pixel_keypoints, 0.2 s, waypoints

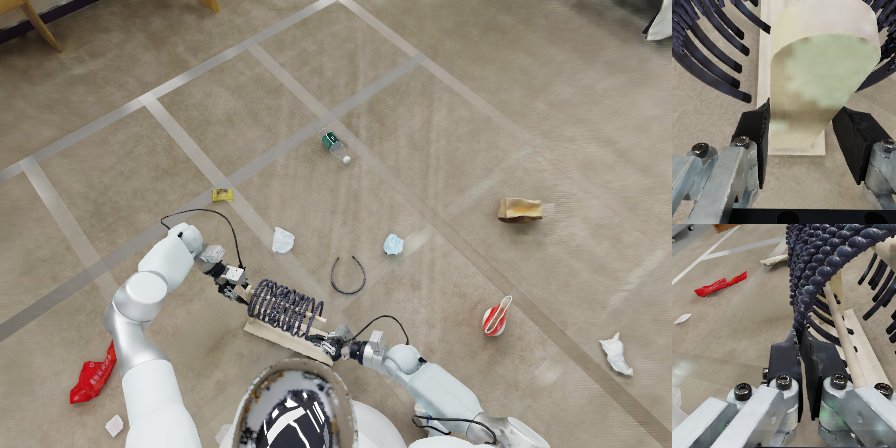R -86 344 1289, -92 -14 37, 38 -58 72, 4. L -277 244 1380, 53 66 53, -36 74 -56, 38. Camera 1510, 2 -45 -89

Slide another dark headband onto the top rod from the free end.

R506682502469671505471664500 L391579500414615508416608492
